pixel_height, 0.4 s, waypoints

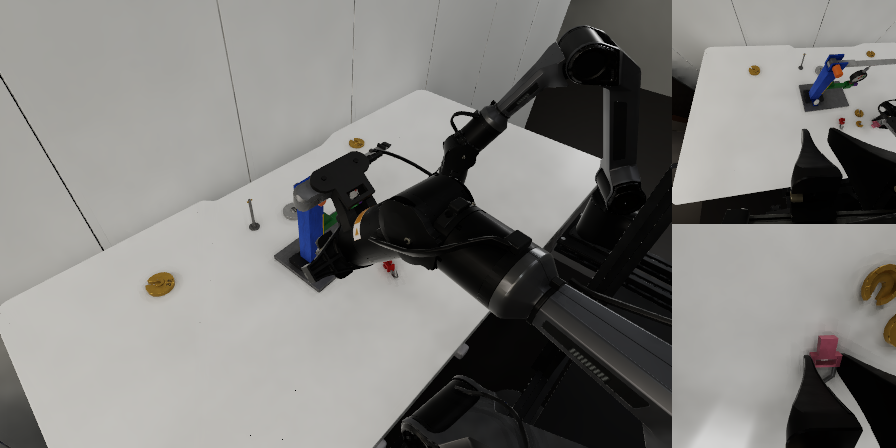R 246 673 670, -1 100 -3, -94 0 35, 30. L -4 396 362, -40 76 51, 76 -4 65, 28. Camera 686, 0 69 72, 100 0 0

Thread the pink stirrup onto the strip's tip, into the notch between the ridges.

R445224046495508500470 L334236270512497494492
